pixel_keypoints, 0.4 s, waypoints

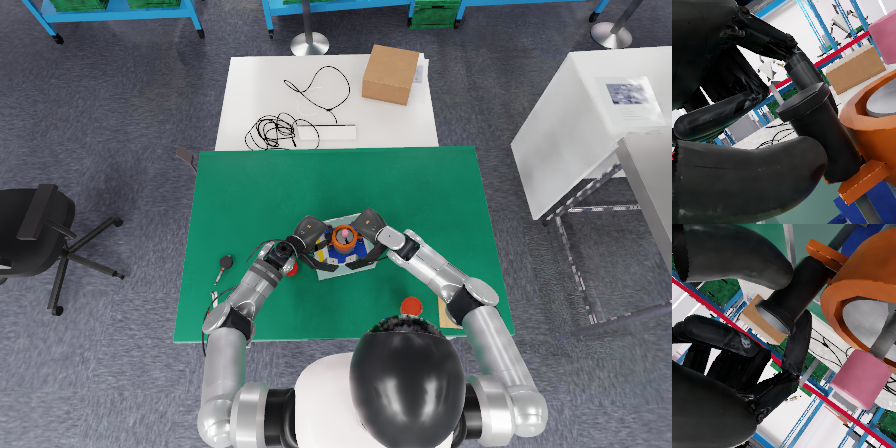R 87 27 1209, -1 4 100, -71 -70 2, 17, tips 35 138 95, 45 136 144, 30 99 79, 7 105 80, -18 110 73. L -28 53 1201, 19 14 97, -43 90 -5, 15, tips 72 -132 83, 90 -129 135, 48 -91 76, 27 -99 79, 11 -103 74. Camera 1287, -2 -42 -91

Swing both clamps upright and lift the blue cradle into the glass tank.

R527512501526516501522510501t500500500 L484517502491527502493519501t500500500i500500500
